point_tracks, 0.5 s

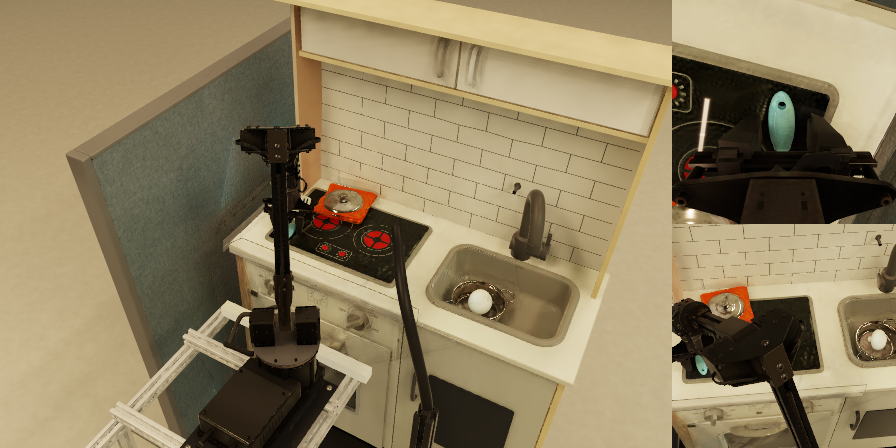R -92 4 1236, -1 76 64, -96 -18 20, 34. Camera 809, 0 -77 -64
0: (286.3, 176.1, 1.158)
1: (302.3, 228.3, 1.230)
2: (276.0, 223.4, 1.241)

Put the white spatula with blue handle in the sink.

0: (286.8, 174.6, 1.156)
1: (294.3, 225.2, 1.233)
2: (284.6, 223.3, 1.237)
